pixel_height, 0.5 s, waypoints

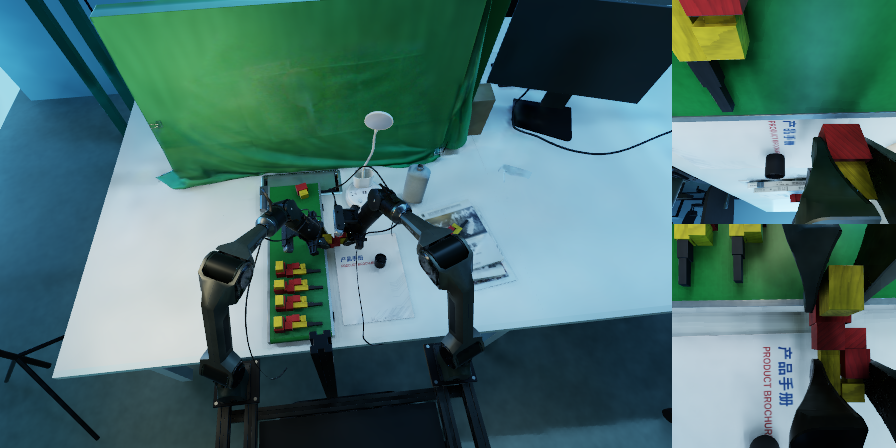R 16 967 550, -42 91 0, -7 -3 100, 35. L -50 972 537, 49 87 4, -8 -1 100, 28. Camera 1040, -1 85 53, 100 2 0

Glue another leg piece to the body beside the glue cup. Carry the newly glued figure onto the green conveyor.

R325242077500504502465 L307246074500504498472
